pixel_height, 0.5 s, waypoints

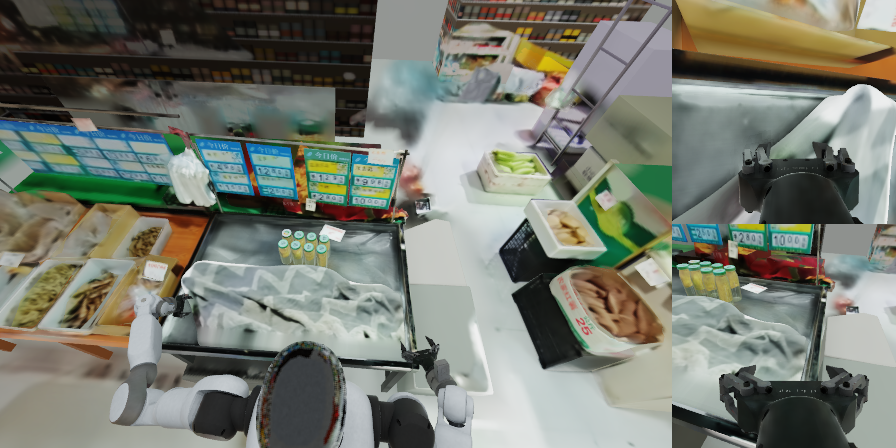R 316 1127 336, -15 56 81, 98 -2 19, 102. L -703 1293 538, 1 91 41, 3 -41 91, 64. Camera 1323, 1 77 63, 100 -1 0

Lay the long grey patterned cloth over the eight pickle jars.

L191303029500500500499
